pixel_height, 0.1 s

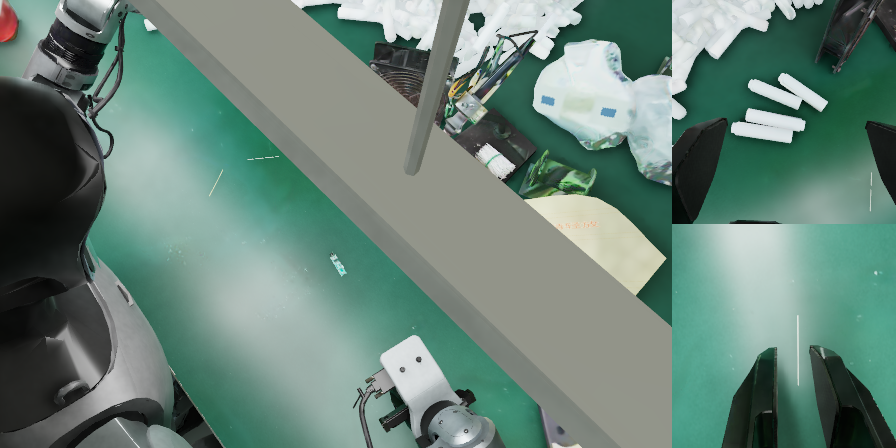R 83 693 71, -26 86 43, 87 2 50, 17. L -114 567 525, 76 61 20, 29 -5 -95, 82. Camera 722, 0 92 38, 100 0 0

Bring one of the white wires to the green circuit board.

R402385019499501500499
